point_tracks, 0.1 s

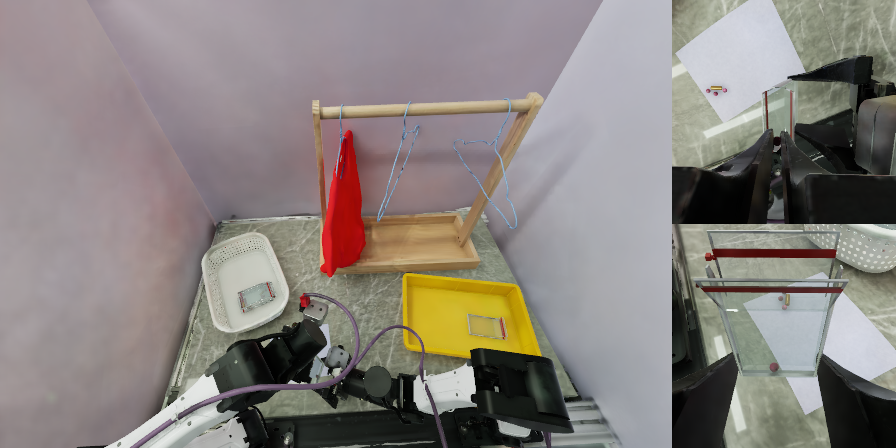R -45 385 713, -92 -9 38, 33 -72 61, 66. L -70 309 634, 23 15 96, 93 25 -26, 6. Camera 893, -3 -66 -75
0: (363.1, 388.4, 0.667)
1: (312.2, 391.7, 0.687)
2: (324.4, 356.6, 0.739)
10: (284.0, 378.9, 0.518)
11: (310.4, 360.7, 0.631)
12: (300.3, 356.5, 0.637)

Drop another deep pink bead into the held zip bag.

0: (363.1, 388.4, 0.667)
1: (313.2, 388.9, 0.691)
2: (323.7, 358.9, 0.735)
10: (286.3, 378.6, 0.523)
11: (310.1, 358.8, 0.637)
12: (302.2, 355.8, 0.642)
